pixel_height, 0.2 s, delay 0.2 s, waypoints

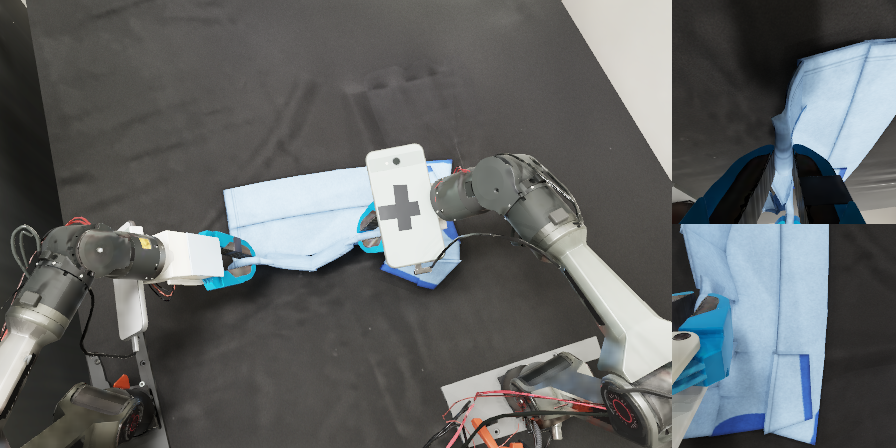R 44 836 271, -52 84 12, -14 -22 97, 11. L -149 840 229, 47 87 16, -17 -8 98, 11. Camera 952, -1 94 33, 100 1 0

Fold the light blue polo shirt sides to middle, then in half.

R365207100502501499494 L241228102493500499493
